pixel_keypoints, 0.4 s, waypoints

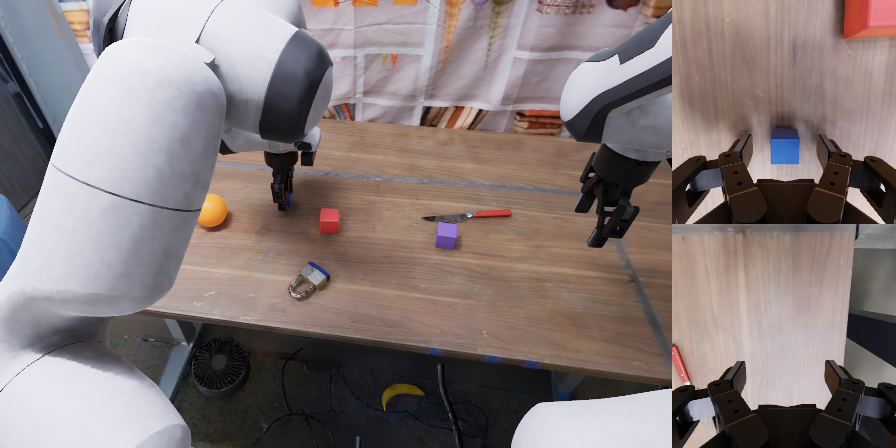R 410 0 697, 0 71 70, -14 70 -70, 72. L -121 -65 1033, 0 71 70, -11 70 -71, 59. Camera 703, 0 -71 -70

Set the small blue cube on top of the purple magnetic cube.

R785411500744474497758529502 L446398501447474504453445498
